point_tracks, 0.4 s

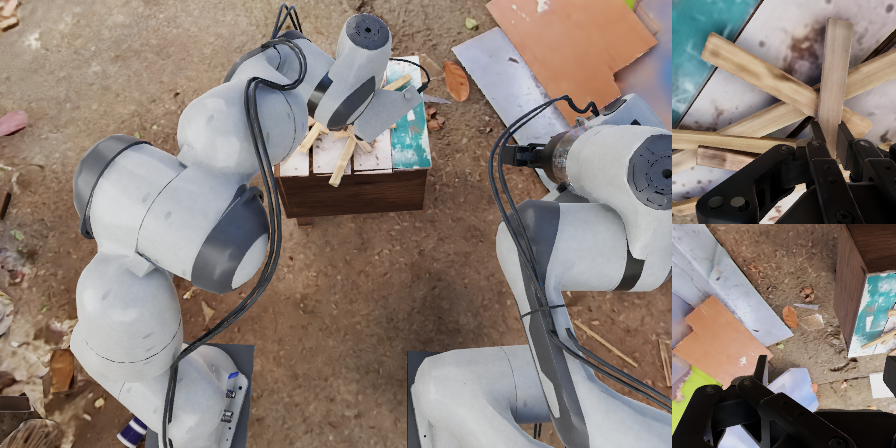R 317 -108 839, 3 -18 98, -100 -5 2, 88. L 23 -216 1157, -7 23 97, -76 62 -20, 15. Camera 1402, -1 -32 -95
0: (570.7, 158.7, 0.721)
1: (575.0, 155.7, 0.838)
2: (505.1, 152.7, 0.841)
10: (352.8, 97.4, 1.040)
11: (340.7, 127.7, 1.153)
12: (353.1, 118.2, 1.160)

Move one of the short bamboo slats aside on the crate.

0: (570.7, 158.6, 0.721)
1: (574.9, 155.6, 0.838)
2: (505.3, 152.6, 0.841)
10: (362.5, 83.1, 0.993)
11: (354.3, 114.8, 1.108)
12: (362.3, 110.0, 1.111)
